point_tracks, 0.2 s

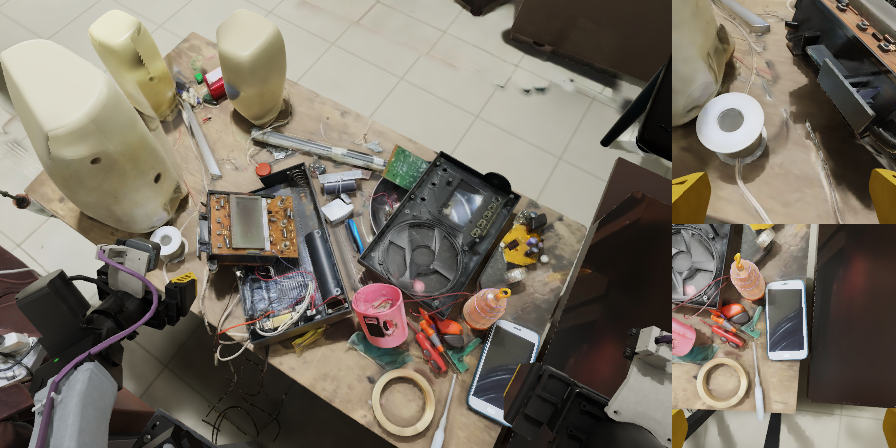R 238 181 420, 20 1 98, 88 44 -18, 93. L -277 76 700, 25 -47 85, 96 25 -14, 77. Camera 757, 0 -43 -90
0: (643.5, 482.6, 0.303)
1: (526.0, 382.2, 0.431)
2: (641.3, 442.5, 0.410)
10: (113.3, 320.5, 0.599)
11: (191.6, 279.3, 0.693)
12: (136.9, 263.2, 0.707)

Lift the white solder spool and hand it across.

10: (108.0, 323.2, 0.630)
11: (182.4, 275.9, 0.715)
12: (130.8, 258.1, 0.725)
